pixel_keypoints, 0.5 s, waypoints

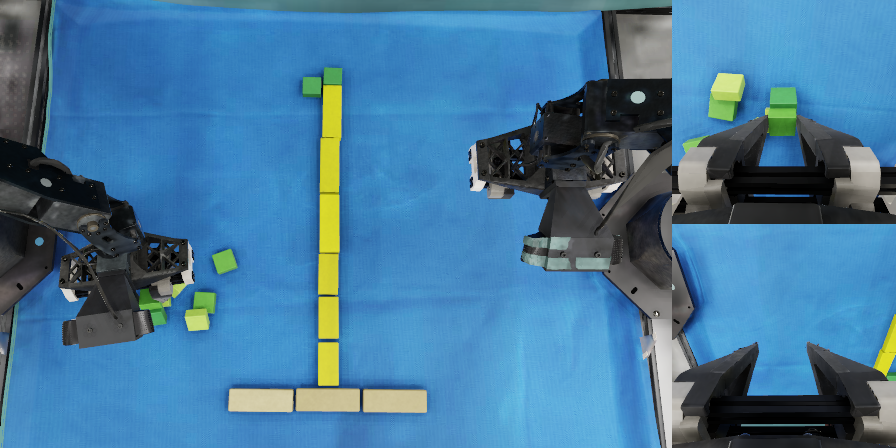R 215 -44 670, -1 23 97, -100 -1 -1, 47. L -246 98 753, 1 56 83, -99 13 -8, 26. Camera 801, 2 -23 -97

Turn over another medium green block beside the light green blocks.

R723390500714445500653444500 L273526440292590459320584458
